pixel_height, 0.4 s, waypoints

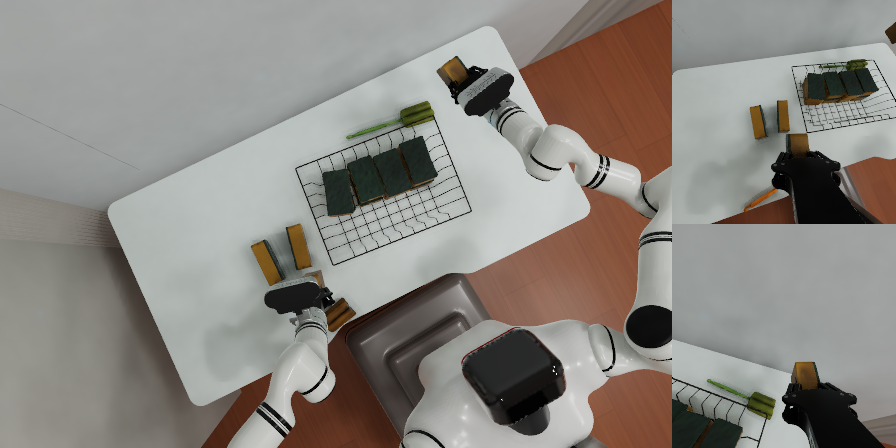R 268 1000 411, -28 66 70, 78 -27 57, 26. L -53 1044 -62, -3 94 34, 97 -5 23, 26. Camera 1225, 0 100 8, 100 0 0

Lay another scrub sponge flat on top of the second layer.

R444106239532463484494 L324282208523545503493
